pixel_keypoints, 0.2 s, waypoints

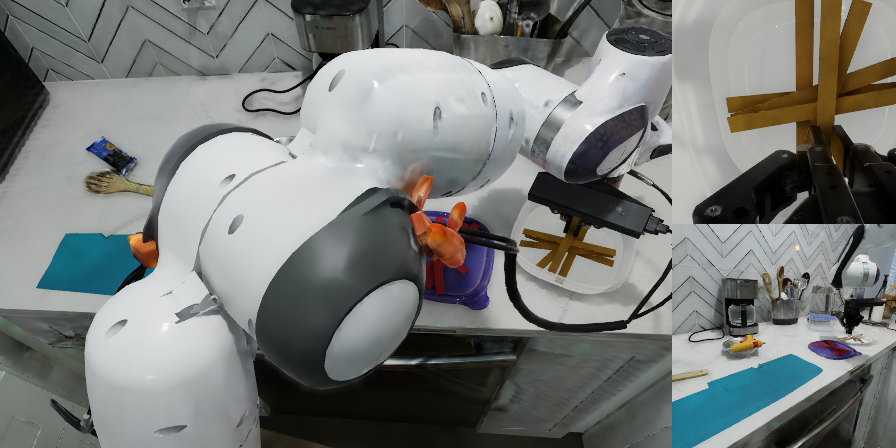R 386 5 767, 19 59 79, -80 -37 47, 11. Camera 702, -12 -57 -81

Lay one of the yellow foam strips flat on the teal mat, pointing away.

R752375410740465425726458419
